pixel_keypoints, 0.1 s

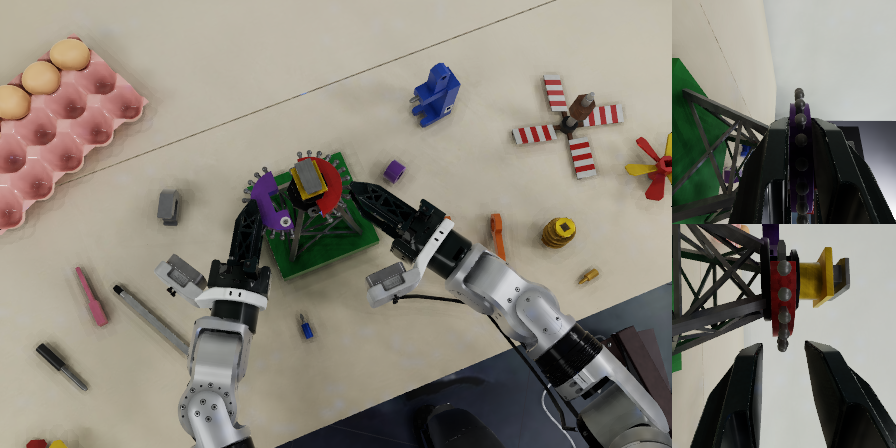R 25 -33 758, -81 -56 16, 0 -28 -96, 23. L -90 -13 757, 13 -94 31, 4 -30 -95, 12. Camera 829, 0 -28 -96

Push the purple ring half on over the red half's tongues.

R615548500522463497523446503 L400640496418473501419481487
